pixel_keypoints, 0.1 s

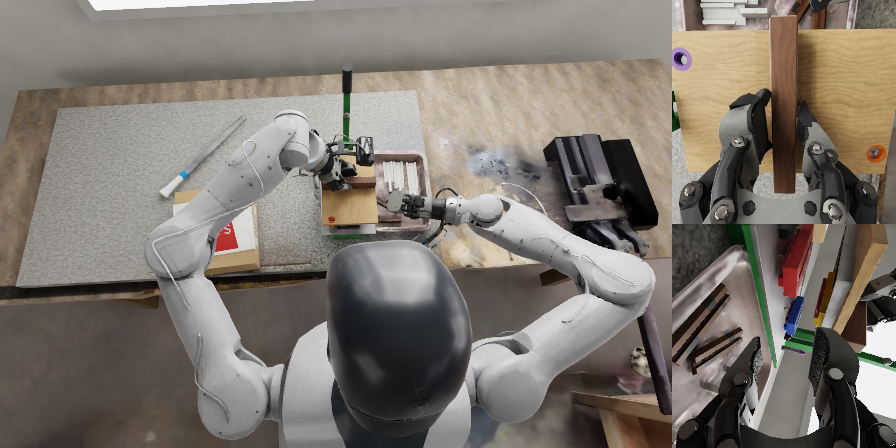R 152 -52 1010, -94 -10 34, -29 -32 -90, 43. L 30 -110 961, 51 26 82, 4 94 -33, 22. Camera 1015, -1 -34 -94

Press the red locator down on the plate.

R603477500560477503557463495 L486415512511448513511434508
